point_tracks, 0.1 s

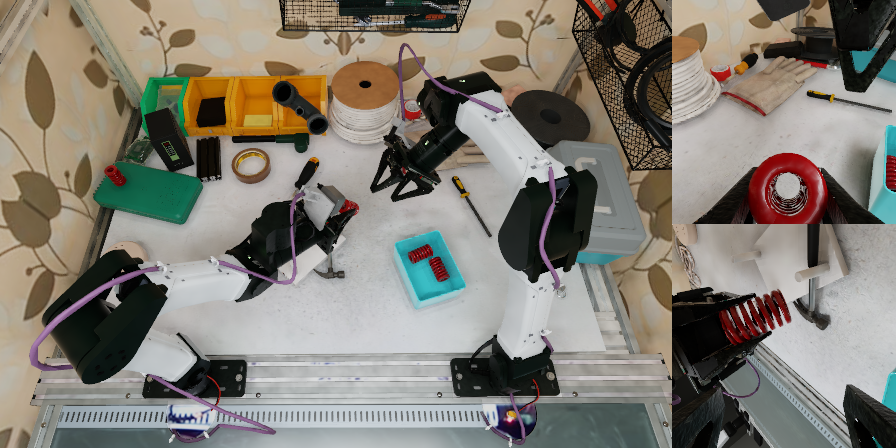R 97 -63 766, -65 59 48, 71 22 67, 61. L 19 -32 796, 74 -46 49, 66 65 -38, 30. Camera 840, -4 -48 -87
0: (433.7, 149.3, 0.708)
1: (372.6, 185.6, 0.739)
2: (398.8, 197.3, 0.794)
10: (299.0, 236.8, 0.737)
11: (354.1, 216.1, 0.787)
12: (337.5, 200.4, 0.805)

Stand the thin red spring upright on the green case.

0: (442.4, 159.9, 0.687)
1: (385.9, 199.1, 0.748)
2: (421.3, 213.5, 0.773)
10: (266.5, 240.3, 0.731)
11: (315.1, 213.8, 0.800)
12: (300.1, 204.6, 0.814)
